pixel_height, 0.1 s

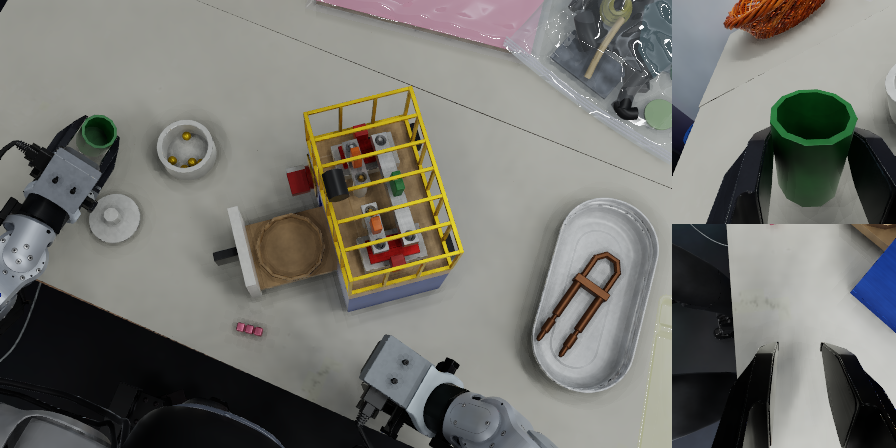R 43 878 65, -57 74 34, 52 0 86, 24. L -273 877 337, 37 23 90, 79 43 -44, 38. Camera 940, 0 97 26, 100 0 0

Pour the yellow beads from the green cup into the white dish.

R376376062500500500501 L083135063494496476462
